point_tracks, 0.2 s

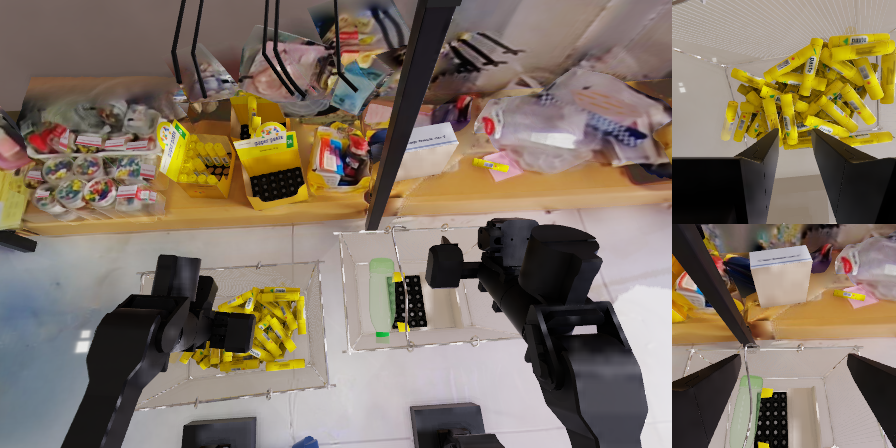R 220 28 515, -5 -44 90, 100 -3 4, 86. L -233 194 600, -2 27 96, 100 9 0, 26. Camera 814, 0 -36 -93
0: (512.9, 287.7, 0.408)
1: (440.1, 242.6, 0.513)
2: (504.7, 240.7, 0.517)
10: (184.2, 330.7, 0.484)
11: (224.3, 328.6, 0.600)
12: (200.0, 326.5, 0.600)

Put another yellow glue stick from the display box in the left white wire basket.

0: (512.9, 287.7, 0.408)
1: (440.1, 242.6, 0.513)
2: (504.7, 240.6, 0.517)
10: (181.2, 332.9, 0.474)
11: (222.2, 328.7, 0.590)
12: (197.1, 325.9, 0.590)
